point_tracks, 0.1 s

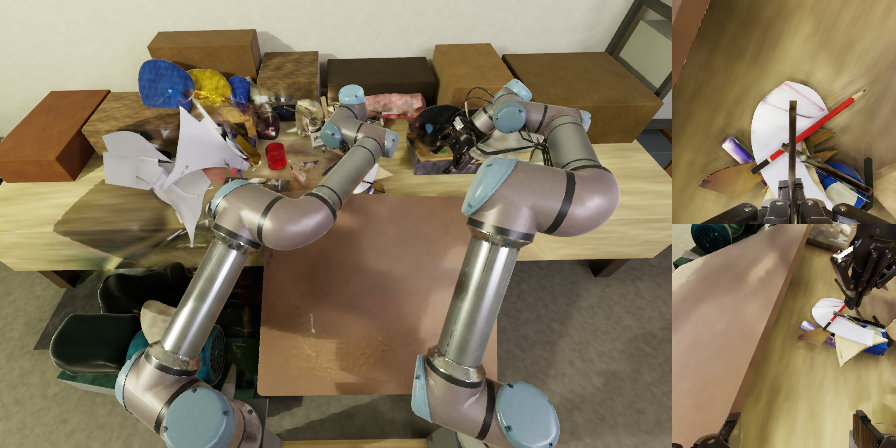R 349 -207 1136, -53 54 66, -23 -84 50, 88. L 109 -217 1243, 21 54 82, -44 -69 57, 6. Camera 922, -2 -63 -78
0: (466.7, 138.1, 1.057)
1: (445.1, 175.1, 1.109)
2: (432.9, 151.5, 1.163)
10: (360.4, 141.7, 1.145)
11: (363.6, 163.6, 1.250)
12: (367.0, 167.7, 1.235)

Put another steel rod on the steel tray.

0: (466.6, 138.1, 1.058)
1: (445.1, 175.2, 1.110)
2: (432.9, 151.5, 1.163)
10: (360.6, 141.7, 1.142)
11: (364.1, 164.1, 1.246)
12: (366.8, 167.3, 1.234)
